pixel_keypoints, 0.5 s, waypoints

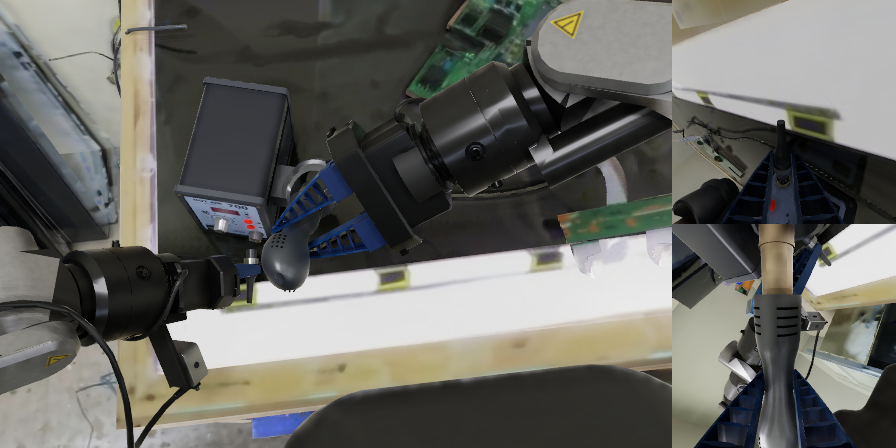R -39 13 533, -83 45 33, 54 80 28, 26. L -109 55 712, 57 -2 82, -82 5 57, 16. Camera 720, 0 -32 -95

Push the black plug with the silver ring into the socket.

R573418587462493588473517573 L332581500405567494417567507
